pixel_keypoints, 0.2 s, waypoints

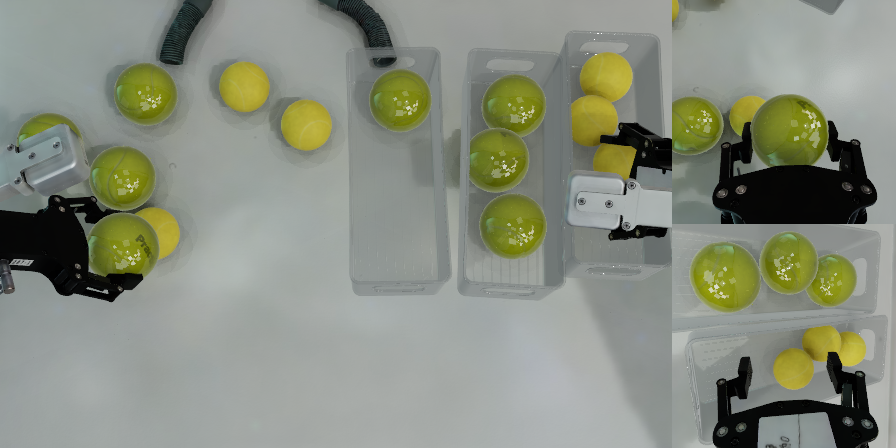R 266 -42 803, -33 -18 92, 3 -98 -18, 68. L -206 23 783, 66 9 74, 37 83 -43, 62. Camera 867, -1 -28 -96

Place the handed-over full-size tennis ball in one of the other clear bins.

R810459446693524433685372431 L267477469408549438389466452
